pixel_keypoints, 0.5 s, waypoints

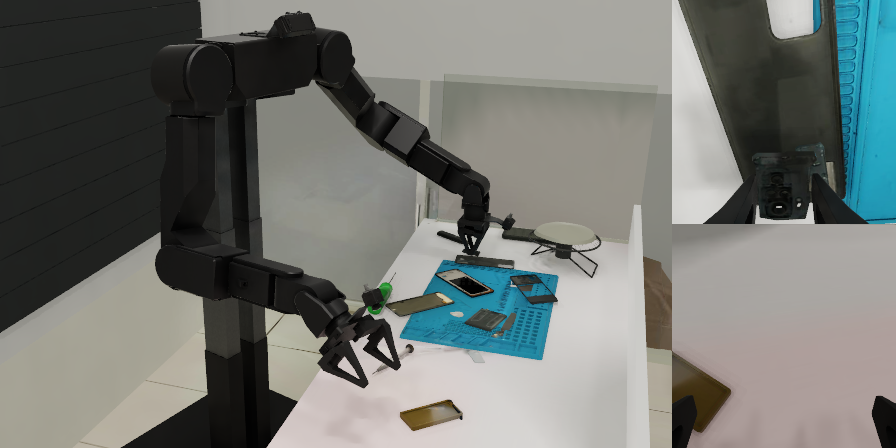R 72 248 1284, 63 69 -35, -59 13 -80, 99. L 363 66 2033, 0 93 36, -42 33 -85, 30. Base. Camera 797, 0 -94 -34

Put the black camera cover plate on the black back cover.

R498641500561705500522735500 L633474507630541509632533504
